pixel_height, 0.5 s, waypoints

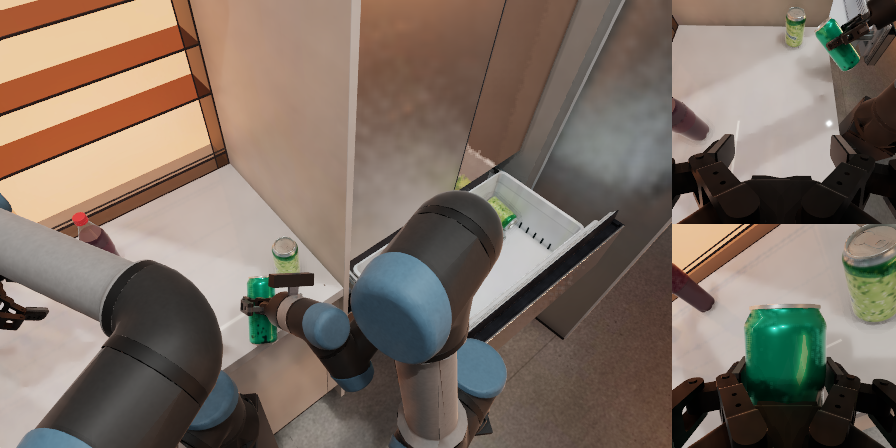R -171 912 516, -55 63 54, 83 45 33, 61. L -532 703 409, 49 79 38, 62 0 -79, 85. Camera 1312, 0 78 63, 100 0 0

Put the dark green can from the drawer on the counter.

R217301435576444527483 L035295609
